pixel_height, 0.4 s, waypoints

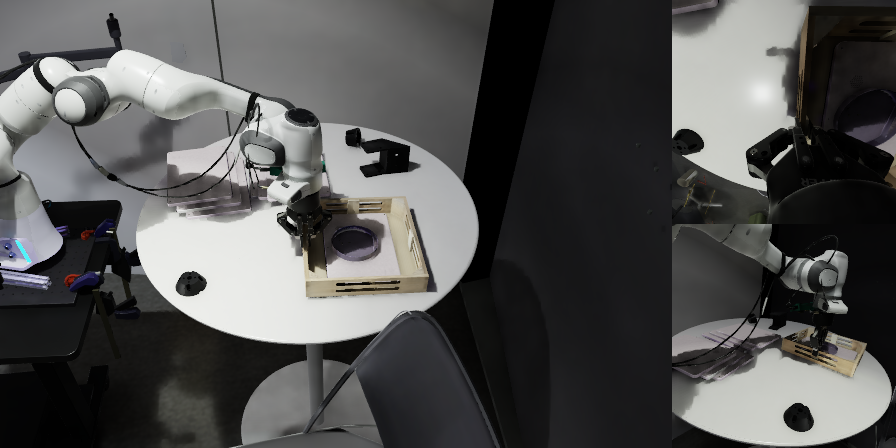R -76 958 1064, -1 100 0, 100 1 10, 15. Camera 1006, 0 65 76, 100 0 0

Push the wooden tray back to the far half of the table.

R305240051500500499486
